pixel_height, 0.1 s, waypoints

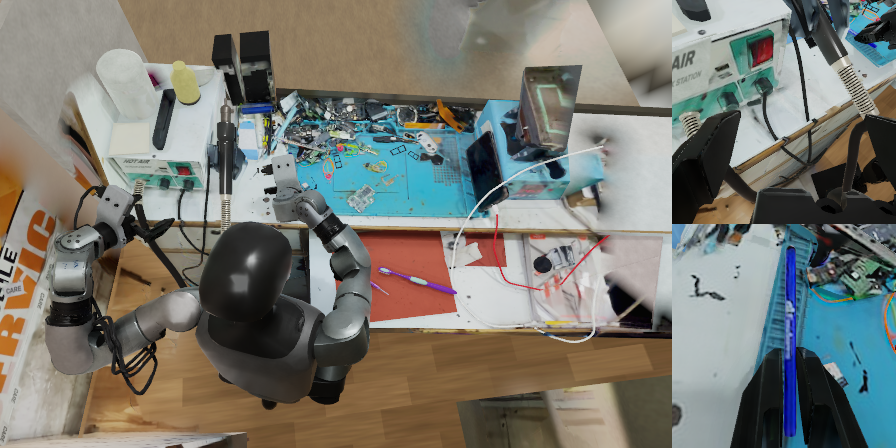R -101 965 444, -3 74 67, 99 -8 13, 7. L -360 815 316, 46 59 66, 83 -1 -56, 82. Camera 1021, 0 94 33, 100 0 0

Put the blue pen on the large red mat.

R293185082501499504495 L154210206
